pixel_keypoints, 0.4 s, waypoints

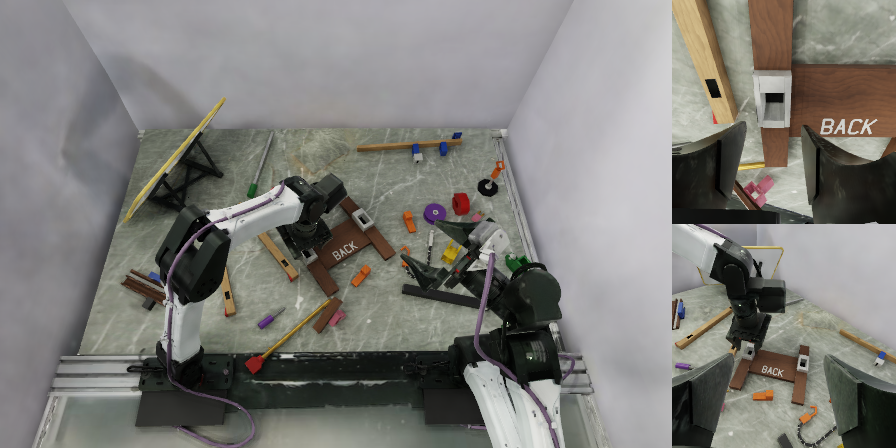R 159 29 725, -70 -66 27, 71 -66 26, 87. L -69 63 1010, -15 30 94, 83 -48 28, 53. Camera 963, 1 -51 -86

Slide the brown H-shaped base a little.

R642594500 L476522524485530523458553520
